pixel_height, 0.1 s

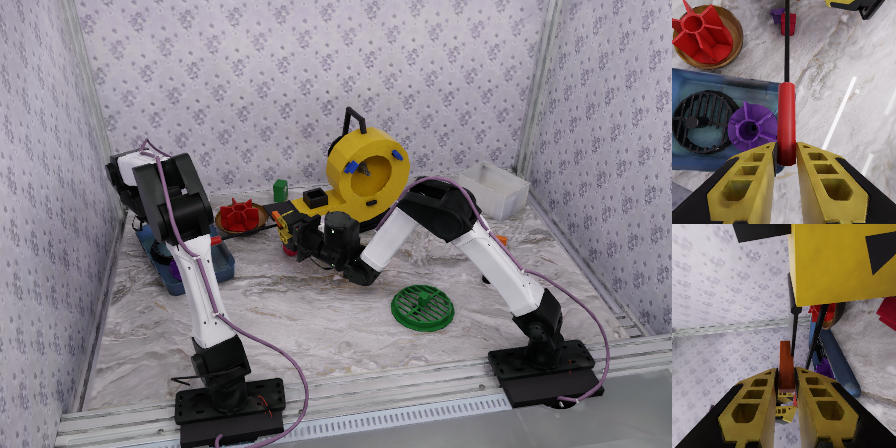R -127 813 1133, -74 -3 67, -9 99 -5, 14. L -320 809 1048, 43 87 26, 58 -4 -81, 18. Camera 941, 0 58 81, 100 0 0

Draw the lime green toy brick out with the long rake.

R282222130500499500486 L195241132505499498482
